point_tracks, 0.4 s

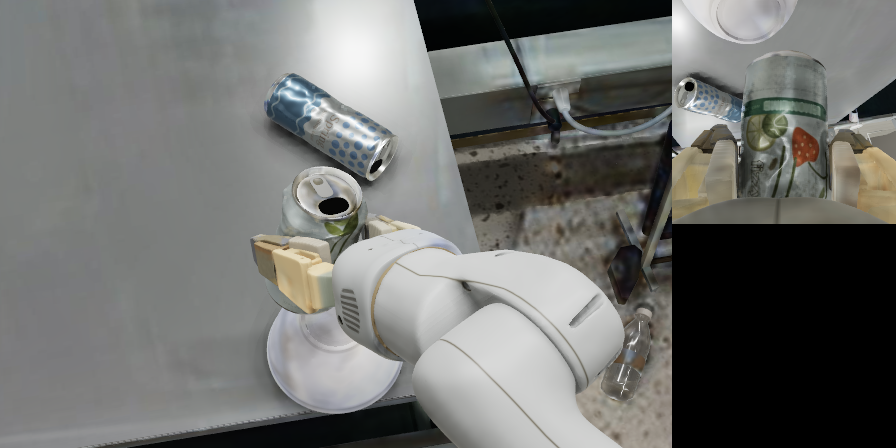R -16 11 870, -46 -23 86, -88 25 -41, 81. Camera 938, 0 -49 -87
0: (391.8, 279.1, 0.767)
1: (370.6, 222.5, 0.891)
2: (258.3, 255.1, 0.850)

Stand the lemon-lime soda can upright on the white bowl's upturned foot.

0: (420.0, 330.2, 0.772)
1: (380.5, 241.5, 0.883)
2: (285.8, 303.5, 0.854)
